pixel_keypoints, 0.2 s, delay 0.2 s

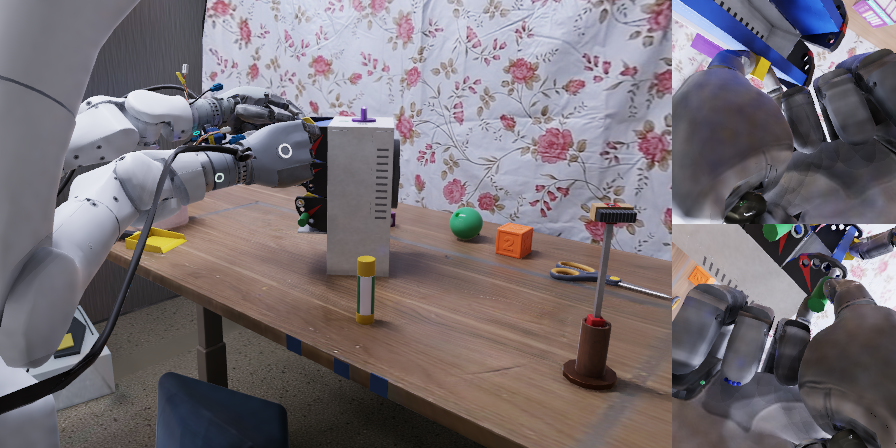R -70 -135 948, 5 -7 100, -100 -8 5, 12, tips -53 -157 226, -52 -177 226, -25 -142 131, -7 -151 124, 12 -154 121. L -60 -186 1078, 91 42 4, 9 -28 96, 8, tips -49 156 223, -50 173 224, -20 145 129, -1 149 124, 18 154 119. Camera 394, 0 -96 -28

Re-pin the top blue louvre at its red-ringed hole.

R454387501472396501459395501m500500500r500500500 L404359517469365501468367509t500500500i500500500
